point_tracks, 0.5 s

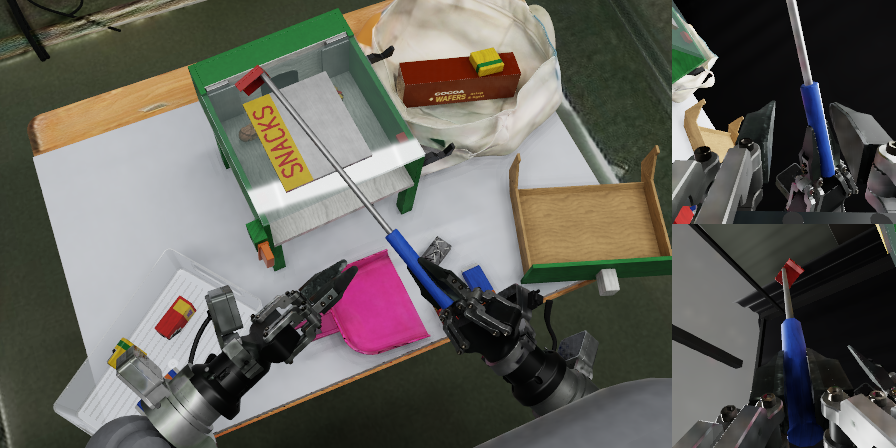R 90 47 764, -73 -67 -13, -50 40 77, 16. L 8 51 764, 73 -67 13, 28 12 -95, 37. Camera 979, 0 -39 -92
0: (498.0, 339.5, 0.780)
1: (429.7, 261.7, 0.751)
2: (410.0, 273.4, 0.778)
10: (260.0, 348.1, 0.748)
11: (351.4, 276.2, 0.737)
12: (335.9, 266.6, 0.791)

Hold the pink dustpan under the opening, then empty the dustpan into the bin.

0: (541.0, 388.9, 0.768)
1: (460.0, 315.9, 0.759)
2: (452.2, 319.6, 0.777)
10: (228.0, 343.6, 0.752)
11: (333.6, 292.6, 0.755)
12: (310.1, 274.6, 0.811)
